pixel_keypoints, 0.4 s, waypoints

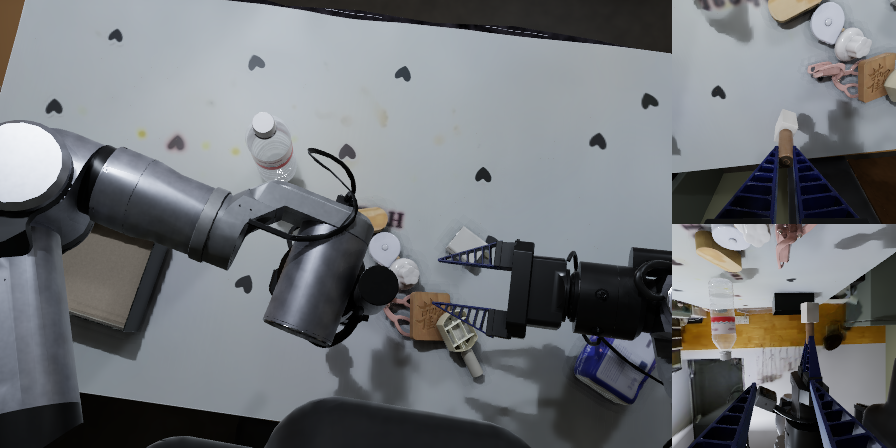R 139 76 821, -93 -9 35, -16 97 -18, 55. L -20 109 846, -1 20 98, 96 26 -5, 16. Camera 1018, 0 -18 -98

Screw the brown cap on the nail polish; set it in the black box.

R702605500610542501603633499 L556565432555581443541584441
